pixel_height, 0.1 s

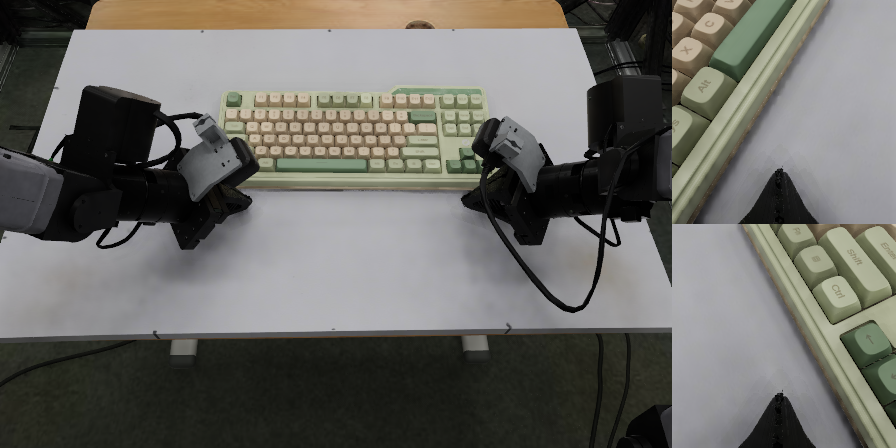R 177 544 341, -66 69 30, 44 3 90, 0. L -109 553 341, 65 68 35, 46 2 -89, 0. Camera 589, 1 87 49, 100 -2 0

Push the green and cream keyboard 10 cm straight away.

R502196106503500500540 L225190105503500497540
